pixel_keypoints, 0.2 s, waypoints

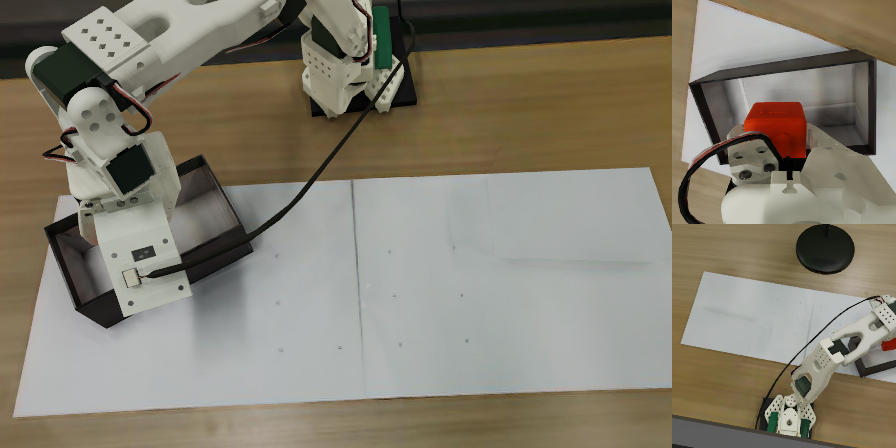R -162 1 403, -6 48 88, 93 -29 22, 46. Camera 435, -3 -41 -91

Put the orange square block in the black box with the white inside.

R247398537286527545339502526
